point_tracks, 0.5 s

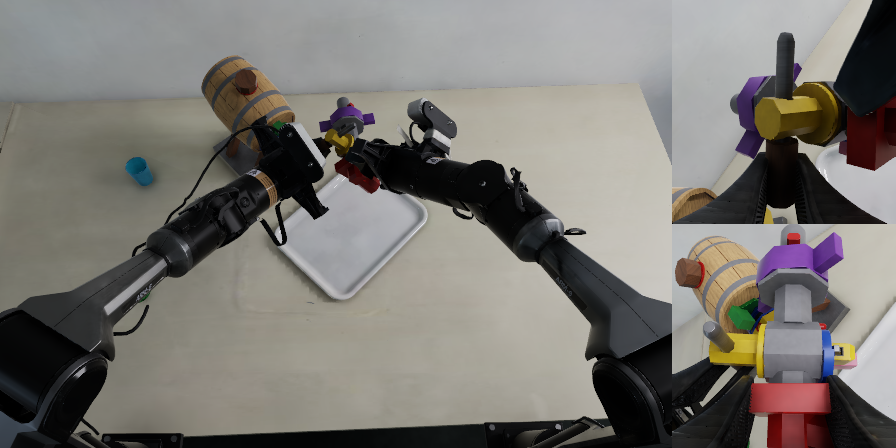R 44 -97 736, -61 -28 74, 68 29 67, 42. L -28 -115 754, 55 -49 68, 56 82 15, 16. Camera 857, 0 -44 -90
0: (424.3, 176.0, 0.647)
1: (351.3, 151.9, 0.716)
2: (377.6, 167.5, 0.757)
10: (268.1, 183.4, 0.673)
11: (324.6, 159.4, 0.757)
12: (311.4, 139.6, 0.751)

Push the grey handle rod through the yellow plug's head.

0: (422.7, 175.9, 0.650)
1: (352.3, 155.4, 0.723)
2: (372.9, 167.2, 0.755)
10: (269.9, 180.5, 0.670)
11: (323.9, 152.6, 0.752)
12: (316.2, 140.7, 0.749)
